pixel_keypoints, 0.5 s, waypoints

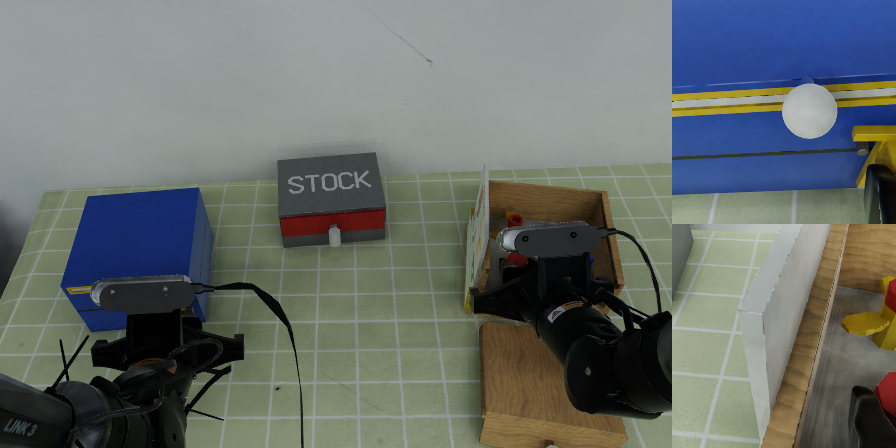R 209 50 651, -5 -31 95, 100 -9 2, 22. L -170 104 624, -10 -27 96, 100 -2 9, 7. Camera 581, -4 -67 -74

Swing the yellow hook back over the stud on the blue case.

R725636500667566501693562500 L310728497352640497333643501
